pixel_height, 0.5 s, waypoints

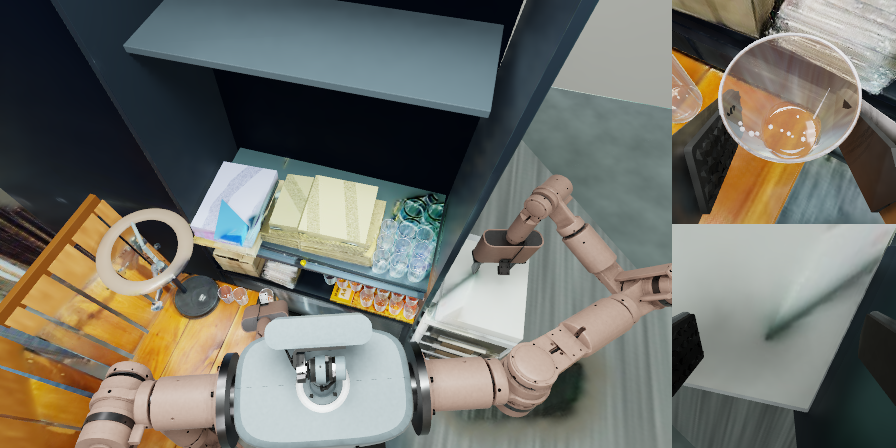R 445 1090 502, -2 100 -1, -100 -2 0, 82. L -254 1408 530, -12 71 69, 98 -1 19, 48. Camera 1483, 0 86 52, 100 0 0

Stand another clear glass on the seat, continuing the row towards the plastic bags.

R490269393500500500500 L262300073501493501494
